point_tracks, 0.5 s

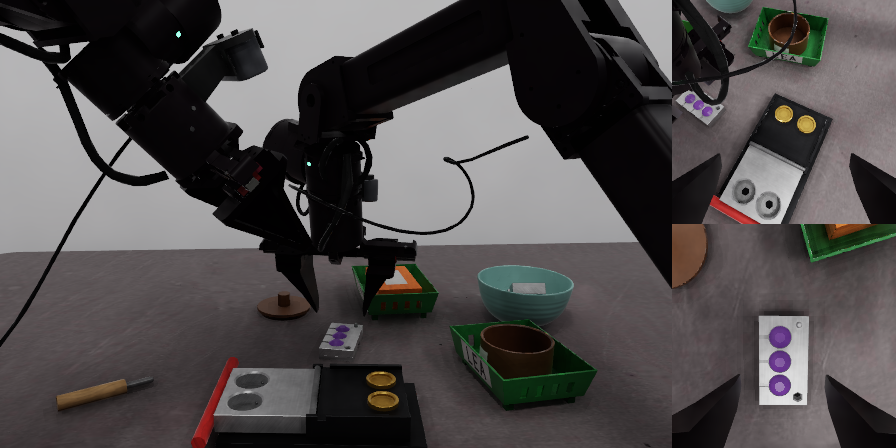R 5 94 681, 5 88 47, 98 5 -19, 55. L -48 3 483, 62 64 44, 42 21 -88, 83. Camera 307, 0 -97 -23
0: (335.3, 212.7, 0.625)
1: (309.0, 302.3, 0.688)
2: (372.3, 306.9, 0.674)
10: (168.2, 122.3, 0.429)
11: (300.8, 241.7, 0.437)
12: (258.9, 215.1, 0.529)

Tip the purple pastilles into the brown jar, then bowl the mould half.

0: (336.2, 242.4, 0.639)
1: (310.0, 327.9, 0.702)
2: (373.0, 332.8, 0.688)
10: (168.1, 122.4, 0.429)
11: (300.8, 241.9, 0.437)
12: (258.9, 215.0, 0.528)
